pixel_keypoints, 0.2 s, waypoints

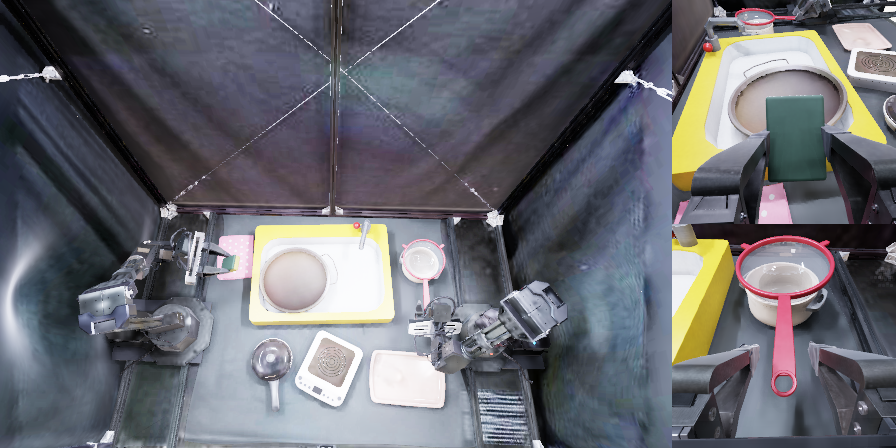R 284 246 1188, 1 -58 82, 100 0 -1, 43. L -318 117 1133, 96 16 23, -5 91 -41, 34. Camera 1241, 2 -44 -90

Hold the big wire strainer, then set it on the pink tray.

R599667472578619474602618476 L351551500392564506394554494
